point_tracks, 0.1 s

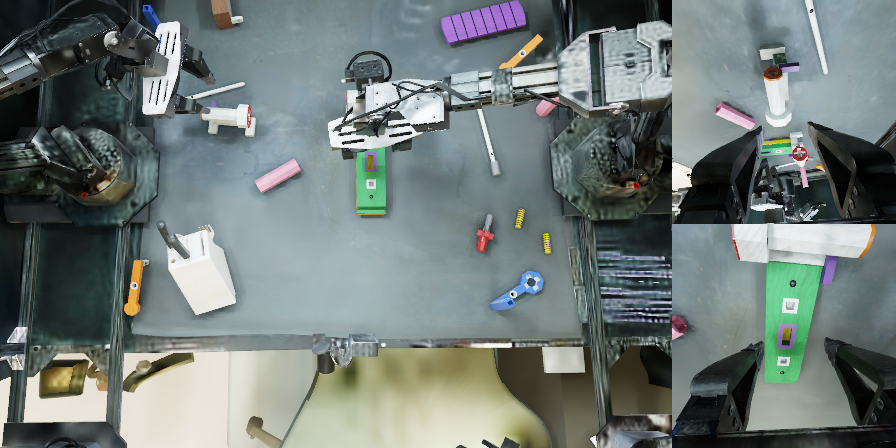R 69 -134 1009, 4 14 99, 99 -13 -2, 62. L -223 -221 965, 39 17 90, 11 -98 13, 44. Camera 1039, -1 -18 -98
0: (376.4, 129.0, 0.890)
1: (351.7, 152.5, 1.010)
2: (397.0, 146.3, 1.008)
10: (159.5, 65.9, 0.857)
11: (209.4, 77.8, 0.969)
12: (204.1, 113.2, 0.961)

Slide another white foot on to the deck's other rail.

0: (376.4, 124.1, 0.883)
1: (349.2, 145.6, 1.002)
2: (395.5, 144.0, 1.002)
10: (166.3, 72.3, 0.872)
11: (211.9, 85.9, 0.988)
12: (207.0, 120.1, 0.976)
